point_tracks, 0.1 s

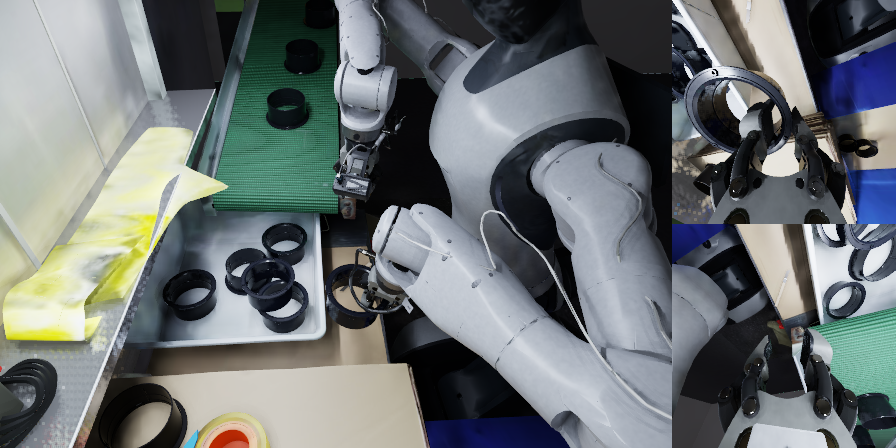R 43 -63 905, -4 77 64, -96 -22 20, 42. L 85 151 791, -10 51 85, 92 38 -12, 18. Camera 818, 0 -76 -65
0: (360.1, 146.2, 0.828)
1: (369.4, 198.1, 0.898)
2: (342.0, 192.3, 0.911)
10: (394.8, 277.9, 0.688)
11: (390.3, 307.3, 0.789)
12: (371.5, 299.2, 0.793)

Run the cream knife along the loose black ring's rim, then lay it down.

0: (362.0, 163.8, 0.843)
1: (371.0, 212.0, 0.918)
2: (344.1, 205.6, 0.930)
10: (391.7, 282.2, 0.674)
11: (380.3, 307.2, 0.778)
12: (370.7, 302.1, 0.780)
